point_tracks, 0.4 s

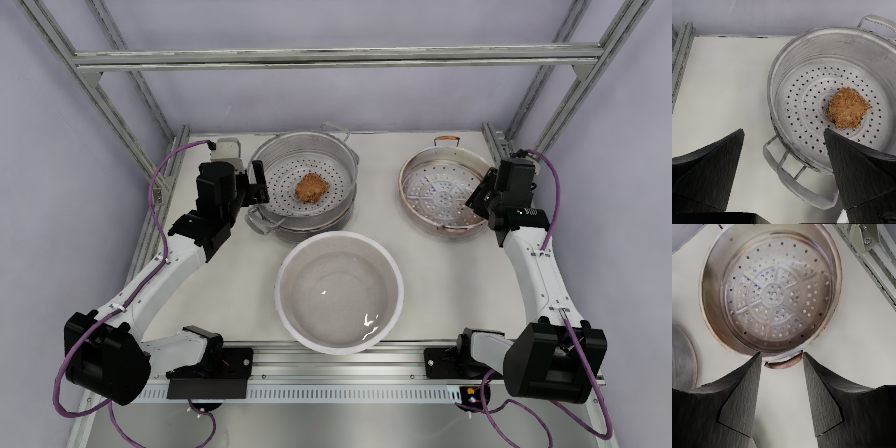R 347 -54 892, 19 -33 92, 88 48 -1, 41. L -218 -101 886, 2 -62 78, 100 -4 -5, 84. Camera 953, -2 -51 -86
0: (489.7, 217.5, 0.781)
1: (469.2, 195.7, 0.892)
2: (491.5, 207.8, 0.892)
10: (233.0, 211.7, 0.792)
11: (266.2, 180.7, 0.883)
12: (223.3, 182.9, 0.889)

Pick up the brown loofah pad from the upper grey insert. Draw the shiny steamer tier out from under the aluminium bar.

0: (494.2, 210.4, 0.805)
1: (478.5, 195.0, 0.920)
2: (499.5, 208.6, 0.913)
10: (254.4, 190.9, 0.798)
11: (288.2, 171.9, 0.900)
12: (246.1, 172.0, 0.907)
